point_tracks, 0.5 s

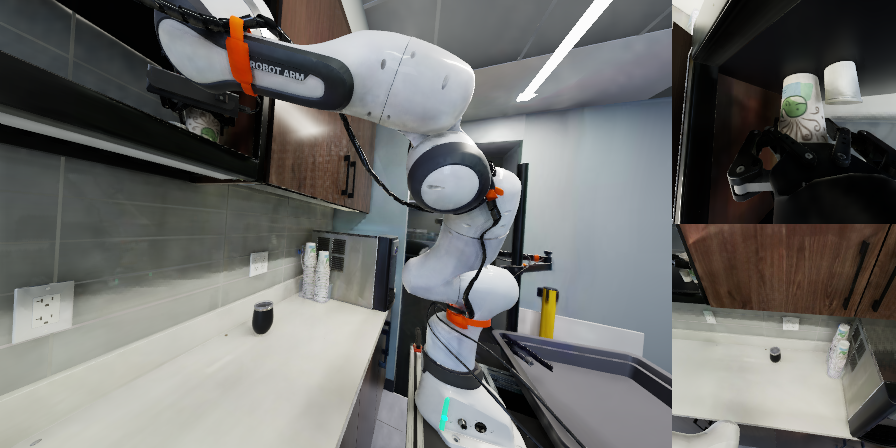R -351 -254 499, -47 38 80, -87 -6 -49, 80. Camera 505, 8 -100 -1
0: (198.7, 84.7, 0.403)
1: (225.3, 134.0, 0.523)
2: (179.5, 122.2, 0.474)

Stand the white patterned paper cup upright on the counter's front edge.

0: (202.4, 71.3, 0.403)
1: (228.6, 123.8, 0.523)
2: (183.2, 111.3, 0.475)
